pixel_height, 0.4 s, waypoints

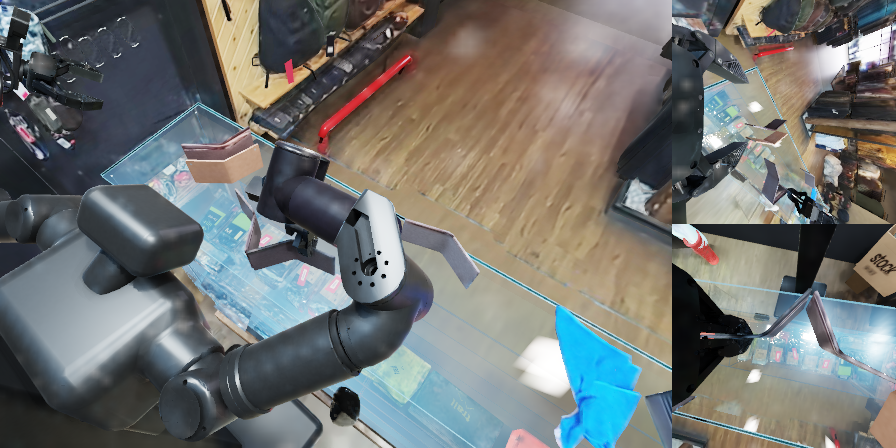R -65 813 441, 0 100 0, 43 0 90, 5. L -569 635 792, 76 60 24, 31 -2 -95, 103. Camera 890, 0 84 54, 100 0 0

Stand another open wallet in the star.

R309251075499500501521
